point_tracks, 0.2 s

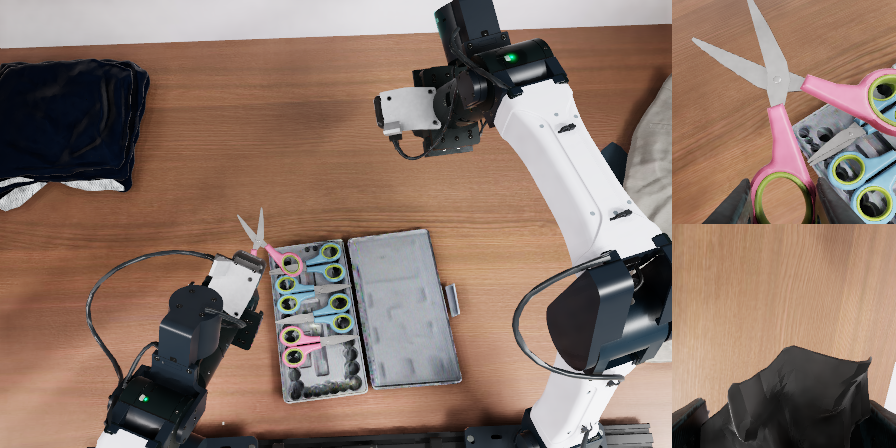R 128 -148 792, -22 1 98, -15 -99 -2, 68. L -132 78 789, 22 -51 83, 92 39 0, 29. Camera 896, 0 -36 -93
0: (463.4, 101.0, 0.675)
1: (430.6, 150.6, 0.793)
2: (421.6, 89.2, 0.791)
10: (208.0, 336.9, 0.689)
11: (258.7, 286.3, 0.789)
12: (227.0, 272.7, 0.789)

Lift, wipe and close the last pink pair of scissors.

0: (463.4, 101.0, 0.675)
1: (428.6, 136.6, 0.793)
2: (423.7, 103.2, 0.792)
10: (209.8, 351.8, 0.698)
11: (235.8, 296.4, 0.804)
12: (221.9, 294.9, 0.803)
